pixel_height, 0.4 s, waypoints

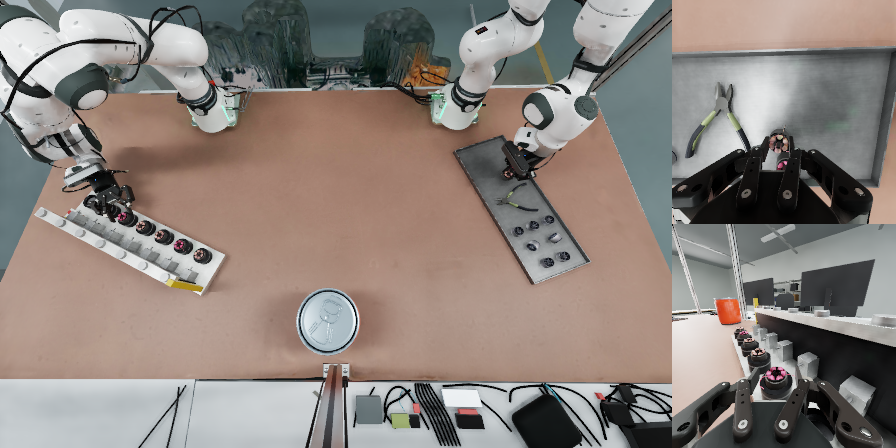R -802 875 346, 51 23 -83, -85 0 -52, 61. L 669 916 531, 0 100 0, -32 0 95, 36. Camera 943, -2 94 33, 100 2 0

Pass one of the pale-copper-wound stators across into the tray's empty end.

R122216068500501500495 L508174024500499500470
